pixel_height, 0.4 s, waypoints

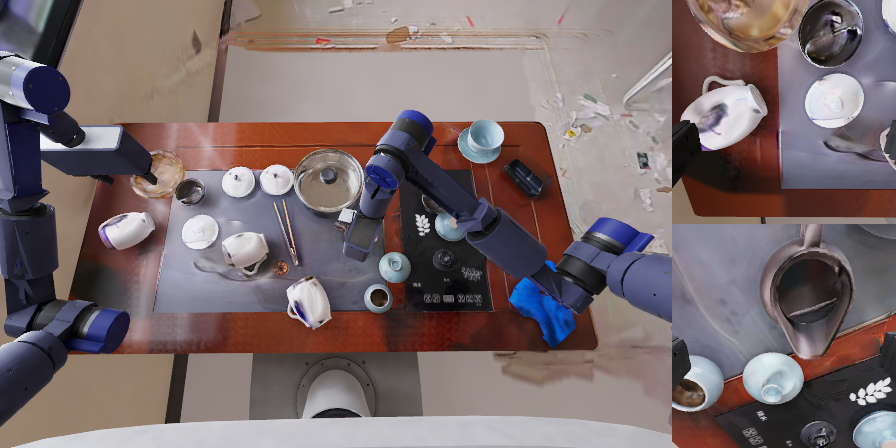R 64 659 198, -1 100 0, 39 0 92, 82. L -413 585 290, 0 100 0, 100 0 1, 82. Base. Head 0 72. Camera 780, 0 95 32, 100 0 0

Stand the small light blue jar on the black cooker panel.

R375273097503448499500 L130179194500500500500 B500500500
